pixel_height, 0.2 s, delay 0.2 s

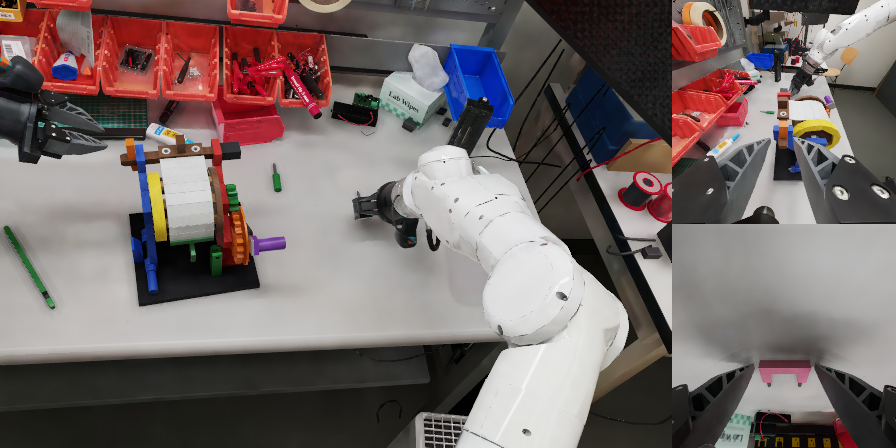R 238 842 687, -13 87 48, -97 0 -26, 70. L -228 633 580, 83 50 23, 28 -3 -96, 26. Camera 858, 15 79 60, 98 -18 0

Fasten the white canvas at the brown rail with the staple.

R376206016500500500460 L097139225500500500499
